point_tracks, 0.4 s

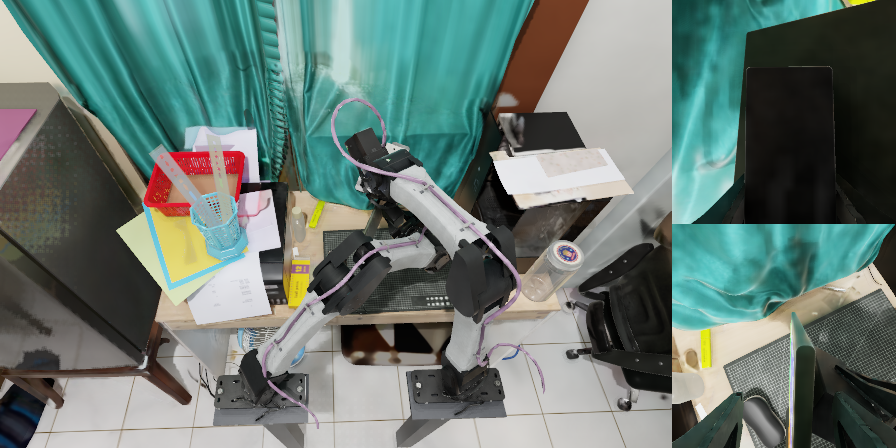R 114 -93 957, 17 -4 98, 92 37 -15, 46. L 156 -17 1046, -44 -56 70, -78 62 1, 35. Camera 1098, -1 -57 -82
0: (380.1, 182.2, 0.839)
1: (370.5, 180.8, 0.962)
2: (395.9, 190.4, 0.953)
10: (421.7, 244.3, 0.962)
11: (386.7, 223.9, 1.046)
12: (402.9, 210.9, 1.046)

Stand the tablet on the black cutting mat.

0: (380.9, 184.1, 0.847)
1: (372.1, 183.3, 0.970)
2: (397.1, 192.7, 0.959)
10: (421.6, 244.5, 0.962)
11: (391.8, 220.0, 1.047)
12: (397.7, 215.3, 1.047)
